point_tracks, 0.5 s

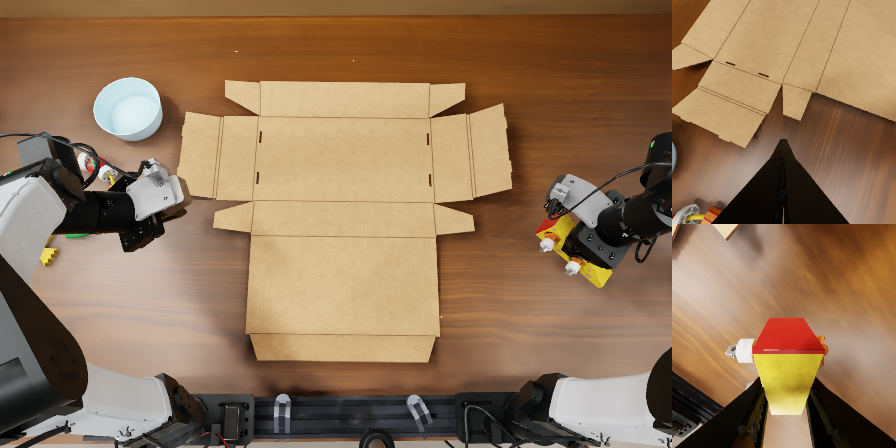R 375 29 730, -12 27 96, 66 -70 28, 32. L -252 -18 740, 54 -2 84, 37 90 -22, 0. Camera 788, 0 -30 -95
0: (630.0, 221.6, 0.616)
1: (566.2, 254.6, 0.723)
2: (583.3, 231.2, 0.737)
10: (105.2, 212.5, 0.639)
11: (179.4, 218.5, 0.738)
12: (175.7, 207.2, 0.742)

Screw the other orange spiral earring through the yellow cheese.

0: (627.5, 232.9, 0.649)
1: (577.3, 263.5, 0.758)
2: (589.0, 244.7, 0.768)
10: (100.9, 214.6, 0.654)
11: (179.0, 218.6, 0.745)
12: (175.2, 207.8, 0.751)
